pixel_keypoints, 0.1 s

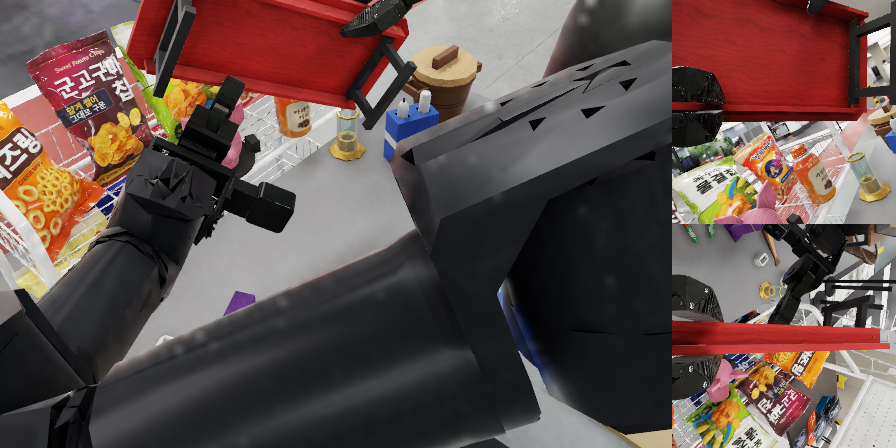R 11 -268 805, -82 50 27, -32 -80 51, 28. L -139 -189 819, 13 -68 72, -47 59 65, 6. Camera 726, 0 -70 -71

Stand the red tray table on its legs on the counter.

R584130500511208509505195491 L373369500396300498401284502
